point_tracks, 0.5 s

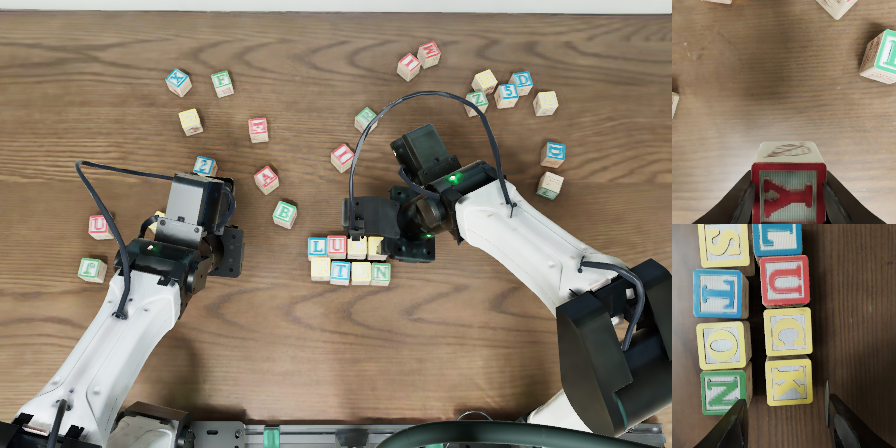R 71 22 876, -37 27 89, 2 -96 29, 37. L -172 26 854, 3 -9 100, 100 9 -2, 29. Camera 911, 2 -33 -94
0: (423.9, 216.5, 0.769)
1: (383.5, 257.1, 0.868)
2: (383.3, 220.6, 0.884)
10: (196.8, 253.4, 0.735)
11: (235.5, 243.3, 0.853)
12: (202.0, 240.2, 0.854)

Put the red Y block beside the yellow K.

0: (481.4, 218.9, 0.737)
1: (427.0, 249.7, 0.841)
2: (443.9, 210.3, 0.858)
10: (244.0, 235.4, 0.729)
11: (286.6, 241.6, 0.842)
12: (261.7, 226.8, 0.850)
